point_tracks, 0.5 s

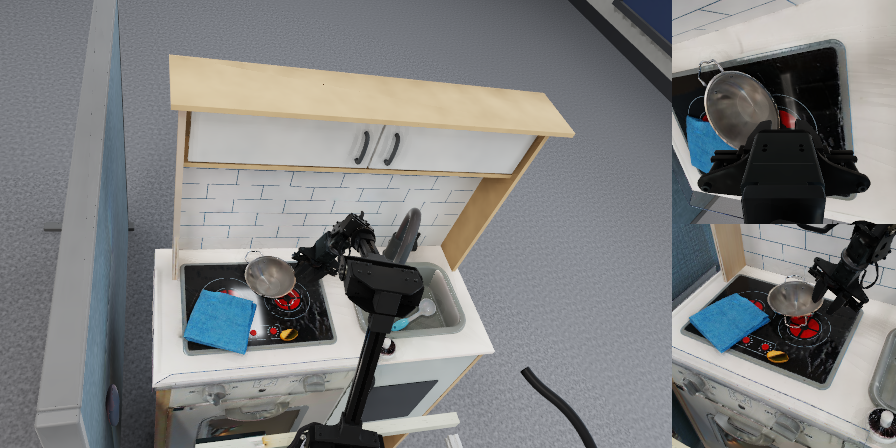R -59 95 1007, -59 55 59, 81 39 45, 24. Camera 912, 25 -66 -71
0: (342.6, 240.2, 0.937)
1: (295.7, 269.5, 0.997)
2: (314.6, 277.3, 1.017)

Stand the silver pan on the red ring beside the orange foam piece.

0: (331.9, 245.6, 0.949)
1: (286.4, 273.9, 1.010)
2: (305.2, 281.3, 1.030)
